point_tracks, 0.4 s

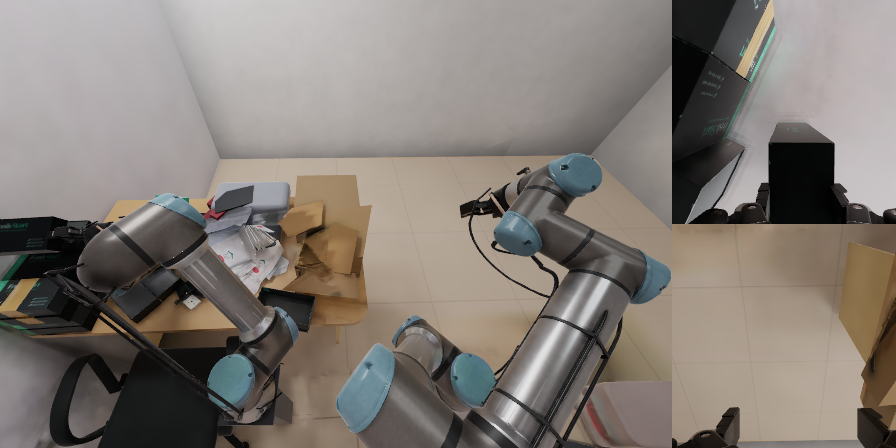R 405 -27 756, -3 19 98, -100 0 -3, 87. L -865 40 824, -100 6 -5, 4 -25 -97, 48. Camera 987, 1 -64 -77
0: (505.1, 203.4, 0.638)
1: (495.8, 214.4, 0.757)
2: (458.9, 214.5, 0.754)
10: (98.9, 234.6, 0.830)
11: (47.7, 234.6, 0.791)
12: (69.0, 239.0, 0.857)

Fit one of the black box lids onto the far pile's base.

10: (99.7, 225.4, 0.844)
11: (57.0, 226.4, 0.828)
12: (65.3, 229.4, 0.853)
